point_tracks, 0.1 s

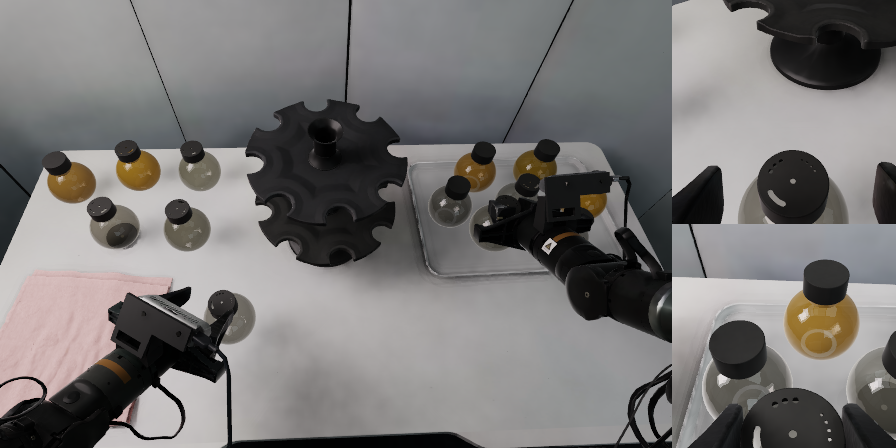R 269 -26 658, -12 -43 89, 99 -9 9, 41. L -179 114 572, 39 -37 84, 89 40 -23, 65. Camera 687, 2 -55 -84
0: (553.2, 243.6, 0.550)
1: (489.8, 208.8, 0.655)
2: (527.5, 205.4, 0.660)
10: (133.4, 366.6, 0.471)
11: (229.6, 322.5, 0.562)
12: (178.7, 294.6, 0.582)

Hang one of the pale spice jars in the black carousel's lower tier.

0: (540.7, 250.3, 0.538)
1: (474.8, 215.3, 0.640)
2: (508.9, 209.9, 0.648)
10: (133.4, 366.6, 0.471)
11: (229.3, 322.3, 0.562)
12: (179.0, 294.8, 0.582)
